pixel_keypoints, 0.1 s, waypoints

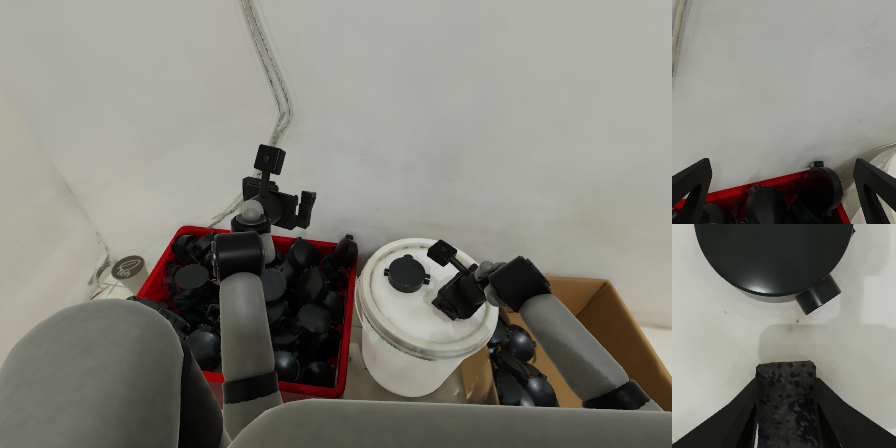R 231 163 707, -29 42 86, 75 -45 48, 34. L -88 -64 665, 36 -39 85, 93 26 -27, 89. Base. Camera 951, 1 -71 -70

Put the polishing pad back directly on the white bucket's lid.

R643595509600625511613607505 L424484501482463500432443502 B500500500
